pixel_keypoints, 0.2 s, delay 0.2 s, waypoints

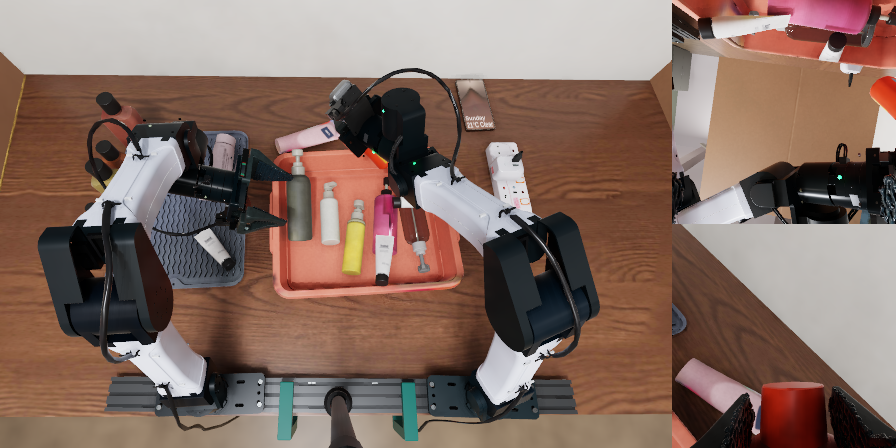R 9 -222 711, -59 -58 56, 65 -75 -10, 38. L -97 -47 657, 93 17 32, 0 -88 47, 93. Camera 802, 2 -36 -93

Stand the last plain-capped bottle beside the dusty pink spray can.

R531446445468400369474387385 L378435508448425518442502501
